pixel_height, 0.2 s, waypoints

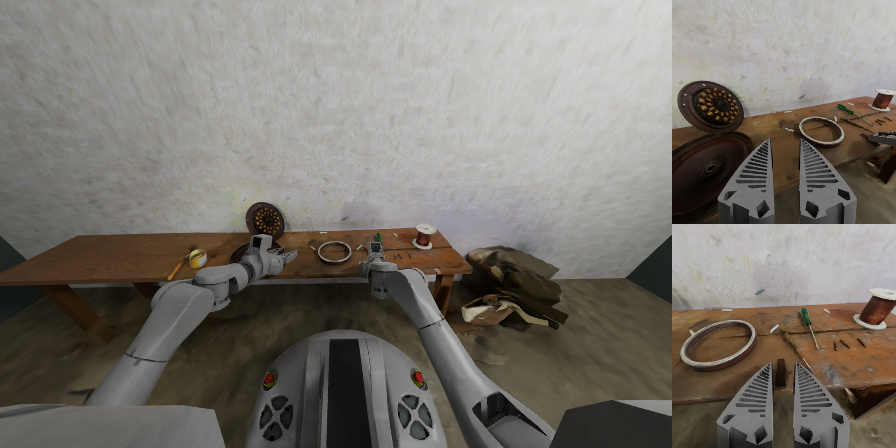R 137 563 616, 5 59 80, 100 -1 -6, 38. L -192 470 588, 26 41 88, 96 1 -29, 49. Base. Camera 594, 0 50 86, 100 1 0

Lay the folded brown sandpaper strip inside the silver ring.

R368265027500500500502 L288252124500500500501 B500500500
